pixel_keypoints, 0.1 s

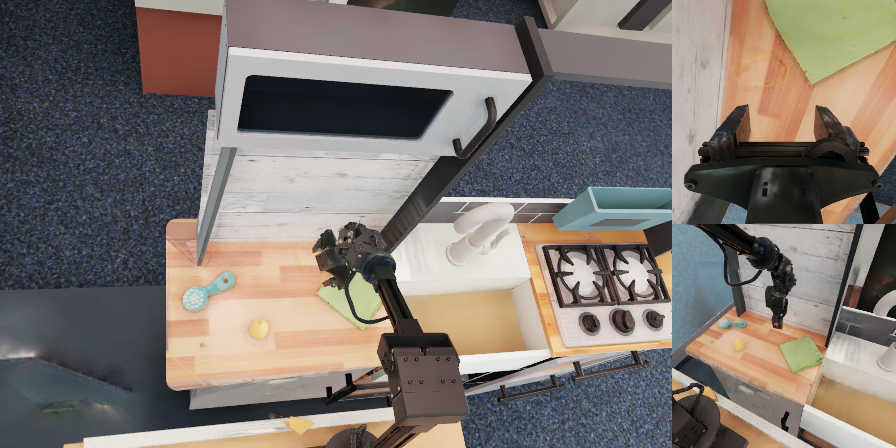R -18 72 932, -38 31 87, 32 93 -19, 56. Camera 941, 26 -43 -87

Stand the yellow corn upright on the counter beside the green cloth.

R485565480455566484472627481
